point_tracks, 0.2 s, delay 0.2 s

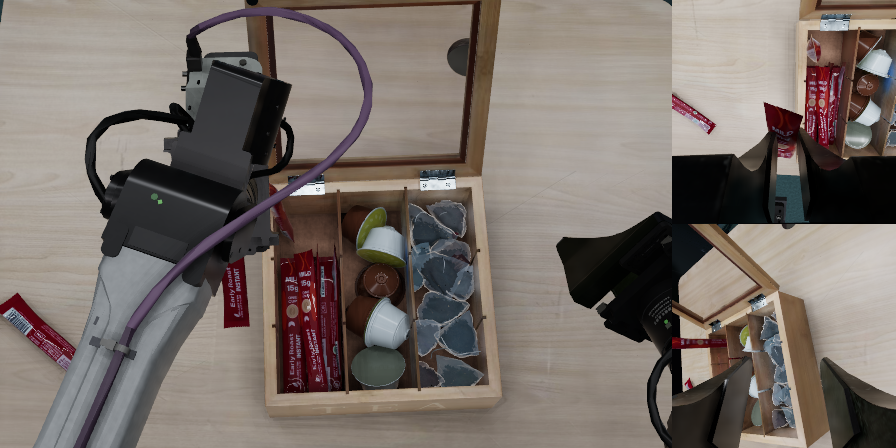R 232 30 916, -22 -65 73, 77 34 54, 55. L -91 -2 883, -4 -15 99, 100 -3 3, 16. Camera 1058, 0 -32 -95
0: (654.4, 356.0, 0.828)
1: (567.0, 243.1, 0.895)
2: (620.0, 270.4, 0.936)
10: (220.1, 245.6, 0.765)
11: (251.3, 220.6, 0.884)
12: (210.0, 221.9, 0.883)

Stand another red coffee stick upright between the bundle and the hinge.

0: (654.4, 356.1, 0.828)
1: (566.7, 243.1, 0.895)
2: (620.2, 270.7, 0.936)
10: (280.5, 263.5, 0.763)
11: (299.6, 182.2, 0.865)
12: (261.8, 184.1, 0.864)
